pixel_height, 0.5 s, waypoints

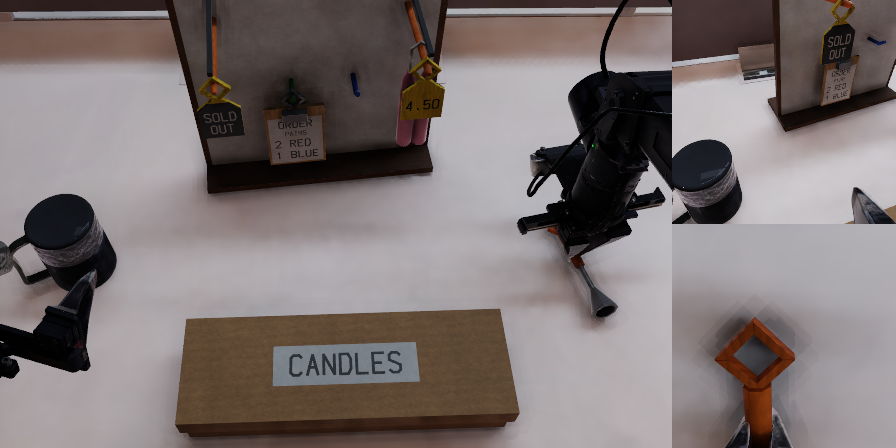R 280 704 456, 0 100 -1, 98 0 21, 10. L -259 504 309, 26 27 93, 96 0 -27, 86. Camera 721, -1 82 58, 100 1 0

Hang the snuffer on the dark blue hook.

R550226070529494491490 L041271217500500500501
